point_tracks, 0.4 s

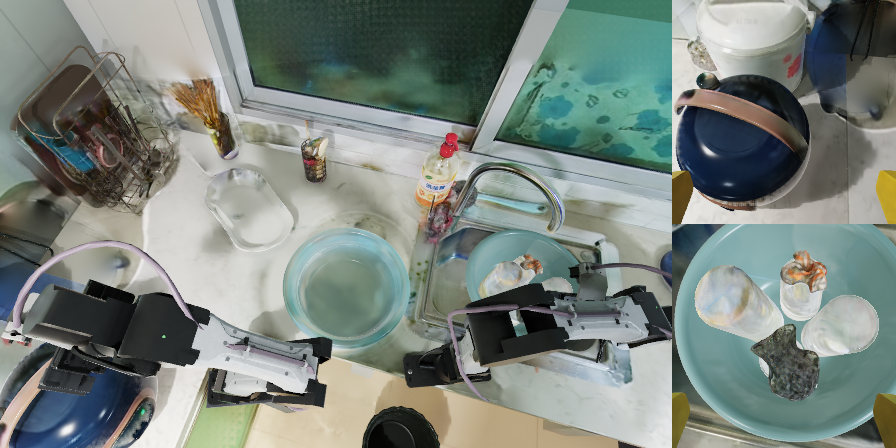R 497 167 838, 1 -11 99, 100 8 0, 93. L -393 169 572, -79 20 58, 13 -87 48, 94. Camera 972, -1 -49 -87
0: (599.0, 319.7, 0.718)
1: (536.3, 298.1, 0.837)
2: (587.4, 302.0, 0.838)
10: (109.4, 333.9, 0.502)
11: (90.8, 300.1, 0.599)
12: (55.7, 376.8, 0.544)

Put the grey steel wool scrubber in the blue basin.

0: (603.3, 319.0, 0.707)
1: (540.2, 296.6, 0.828)
2: (593.4, 299.9, 0.825)
10: (109.4, 334.0, 0.502)
11: (90.8, 300.1, 0.599)
12: (55.5, 376.9, 0.544)
